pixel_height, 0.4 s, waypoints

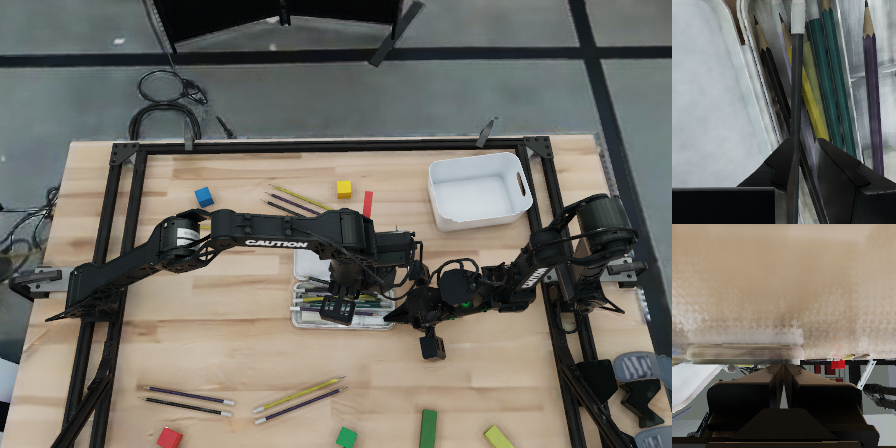R 100 1014 268, -87 49 -10, 11 0 -99, 0. L 18 990 328, 3 100 -1, -27 0 -96, 11. Camera 1035, 0 91 42, 100 1 0

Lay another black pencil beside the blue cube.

R392319016500500496500 L349284045500502500499
